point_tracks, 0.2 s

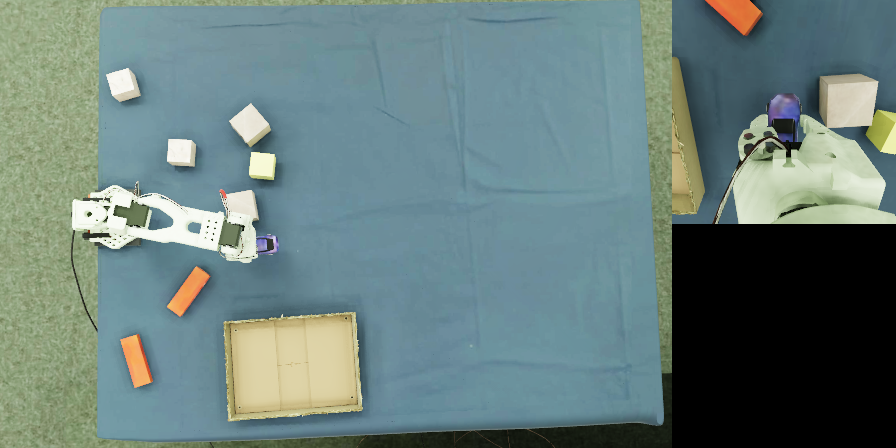R -151 37 1042, -2 8 100, -11 -99 8, 30. Camera 1113, 2 -8 -100
0: (236.4, 242.4, 0.923)
1: (247.8, 260.9, 1.040)
2: (244.7, 231.2, 1.044)

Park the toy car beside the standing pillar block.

0: (212.3, 237.2, 0.922)
1: (225.8, 247.3, 1.040)
2: (224.3, 235.6, 1.042)
